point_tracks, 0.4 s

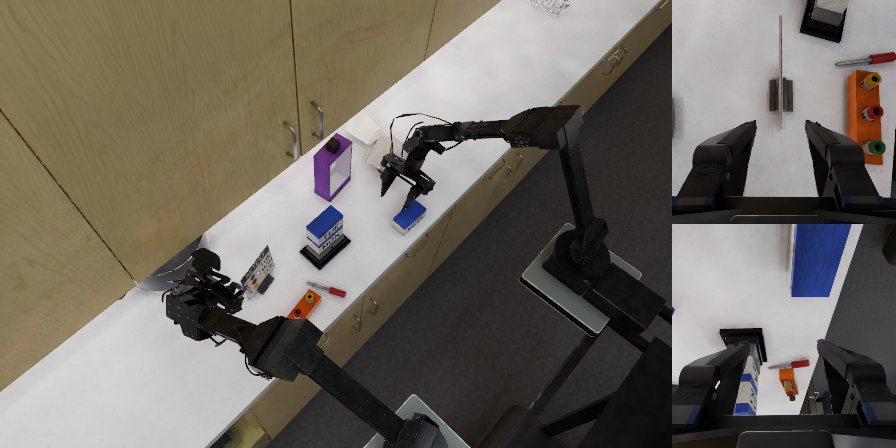R 157 -65 1373, -27 73 62, 73 58 -36, 63. L -244 146 1232, 41 -12 91, 86 40 -33, 46. Camera 1264, 1 -51 -86
0: (410.3, 164.0, 1.298)
1: (382.4, 191.4, 1.388)
2: (406.3, 208.6, 1.358)
10: (203.4, 296.8, 1.123)
11: (246.0, 290.4, 1.221)
12: (224.6, 278.5, 1.243)

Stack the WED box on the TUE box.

0: (427.7, 173.3, 1.338)
1: (399.3, 198.8, 1.429)
2: (423.0, 216.3, 1.398)
10: (203.4, 296.7, 1.123)
11: (246.0, 290.3, 1.221)
12: (224.6, 278.4, 1.243)
